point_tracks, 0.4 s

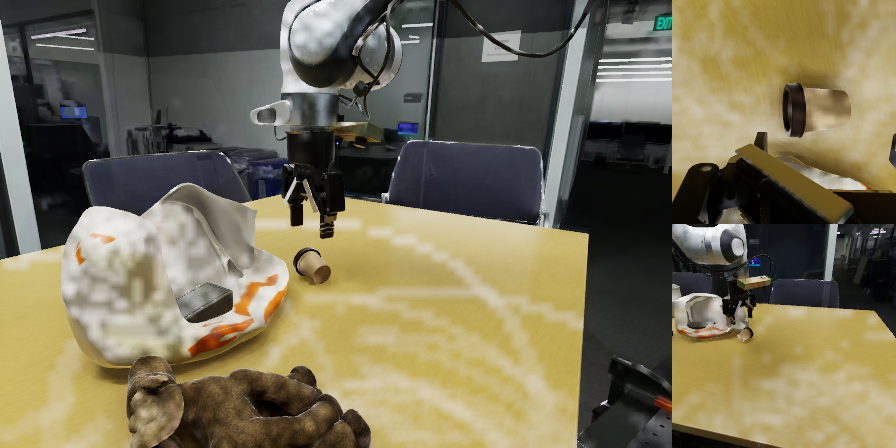R -42 13 676, -1 97 24, 58 20 -79, 84. Camera 275, 3 -97 -26
0: (310.4, 158.5, 0.647)
1: (294.9, 225.5, 0.717)
2: (328.5, 239.1, 0.636)

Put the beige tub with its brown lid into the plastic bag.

0: (313.9, 162.3, 0.649)
1: (297.5, 227.7, 0.721)
2: (330.1, 243.3, 0.638)
